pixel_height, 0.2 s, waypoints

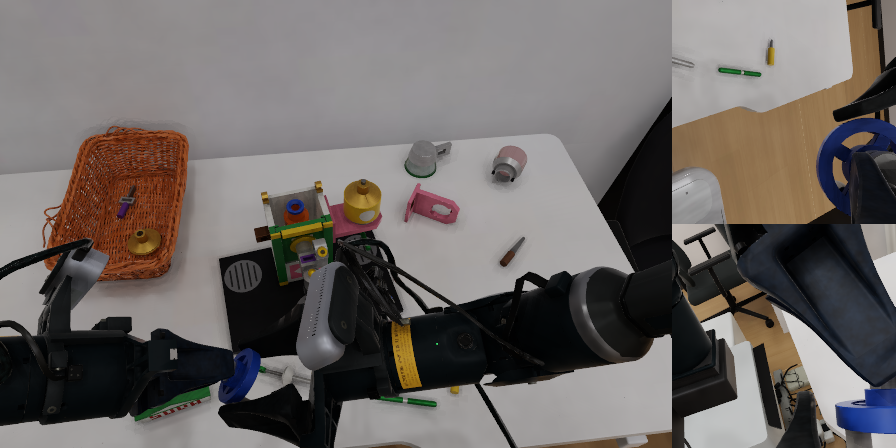R -77 412 144, -95 32 -3, 6 27 96, 60. L -106 400 150, 76 58 29, 63 -77 -9, 17. Camera 695, 0 80 60, 100 0 0

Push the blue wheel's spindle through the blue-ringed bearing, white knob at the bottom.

R246376281501501499500 L212366295500500500483
